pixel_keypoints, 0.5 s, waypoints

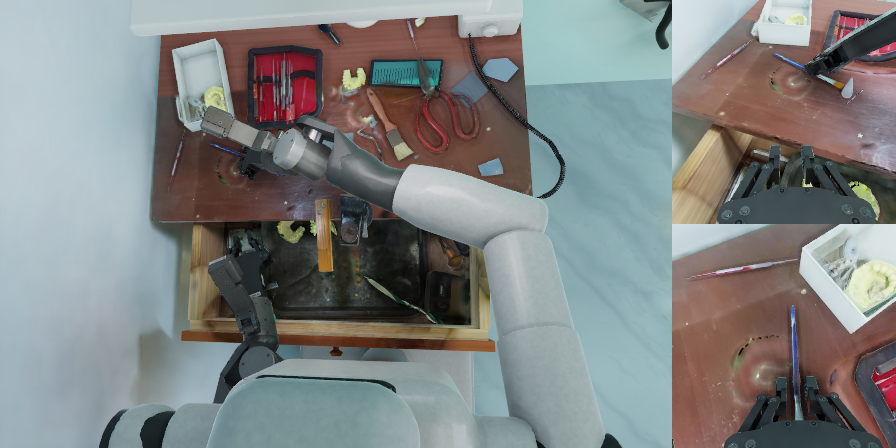R -180 -136 1016, -51 -13 85, 38 -92 9, 17. L -173 28 968, -24 -80 56, 94 -33 -8, 20. Camera 973, -14 -15 -98

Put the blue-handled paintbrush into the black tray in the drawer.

R435402516409411514415390514 L418605500419515500398528500
